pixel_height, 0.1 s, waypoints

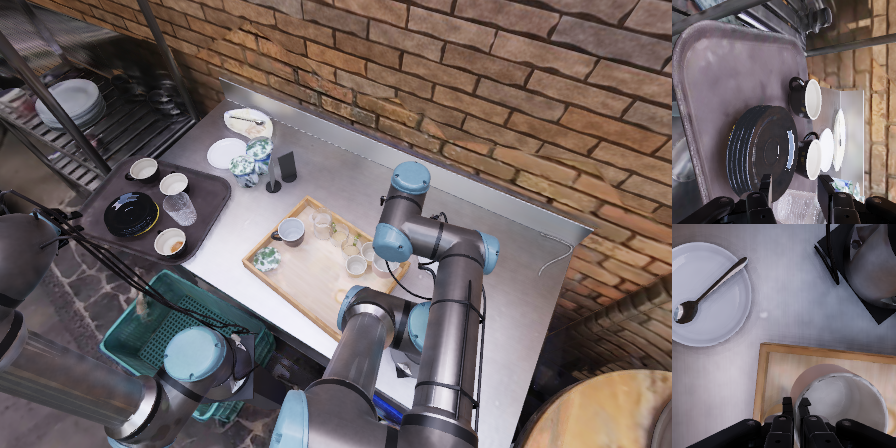R 131 865 434, -1 100 -2, -54 -2 -84, 6. L -753 845 526, 45 53 72, 29 -85 45, 42. Camera 1000, -2 86 52, 100 2 0

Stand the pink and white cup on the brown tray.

R393250138501500500494 L077222155500500500499
